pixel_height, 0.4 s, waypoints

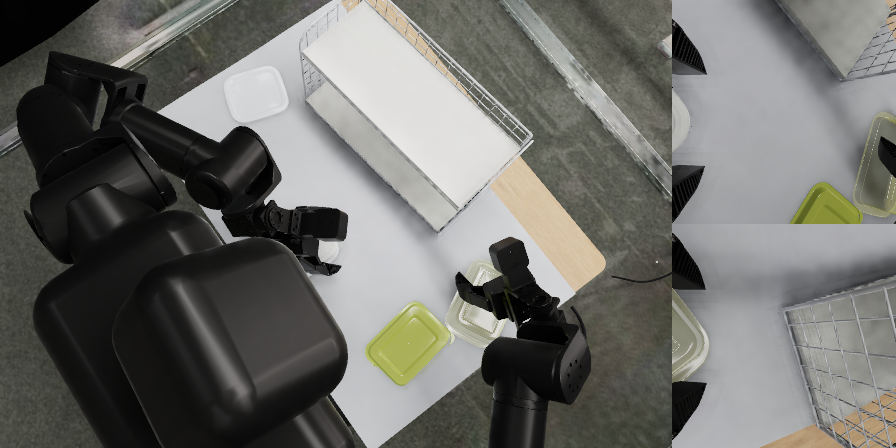R 272 1067 139, -23 85 48, 90 0 43, 74. L 4 1059 180, 56 82 -6, -11 1 -99, 73. Camera 1098, 0 98 21, 100 0 0

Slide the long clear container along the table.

R486277030504500503499 L315245040499501498499
